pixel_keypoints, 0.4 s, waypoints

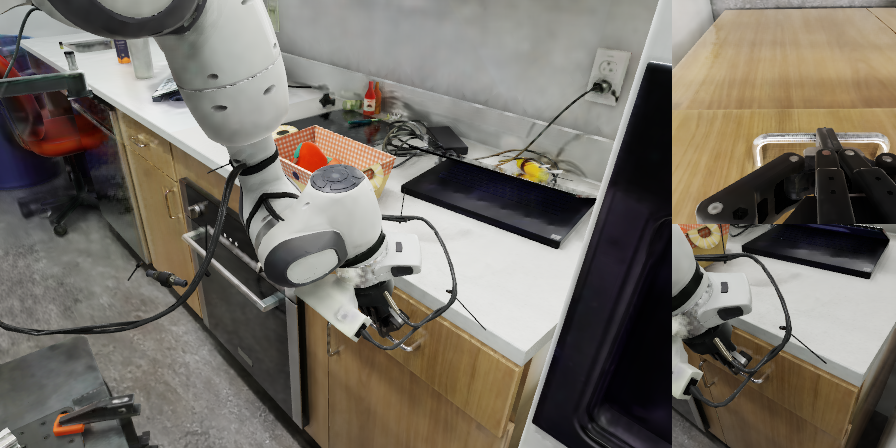R 85 185 845, 25 71 66, -65 -38 66, 0. Camera 695, 0 -86 -51

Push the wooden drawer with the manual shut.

R525597479541667482535661478
